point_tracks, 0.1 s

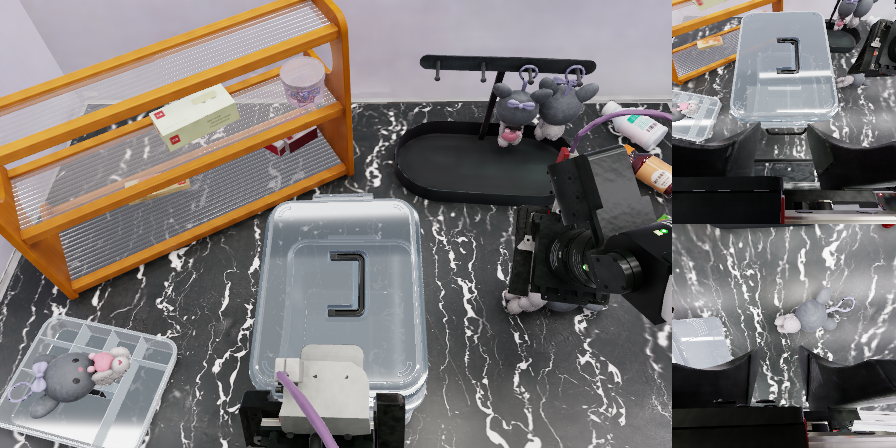R 252 75 656, 3 4 100, 99 12 -3, 56. L -1 168 480, 8 -53 85, 100 0 -9, 69. Camera 705, -6 -56 -83
0: (580.5, 292.5, 0.536)
1: (507.9, 280.0, 0.657)
2: (569.1, 287.7, 0.654)
10: (322.5, 545.6, 0.379)
11: (384.5, 409.7, 0.476)
12: (286.9, 407.1, 0.484)

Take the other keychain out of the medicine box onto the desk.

0: (571.1, 279.9, 0.535)
1: (513.2, 260.6, 0.660)
2: (574.4, 279.7, 0.648)
10: (334.5, 556.0, 0.389)
11: (368.0, 419.7, 0.489)
12: (315.5, 418.1, 0.492)
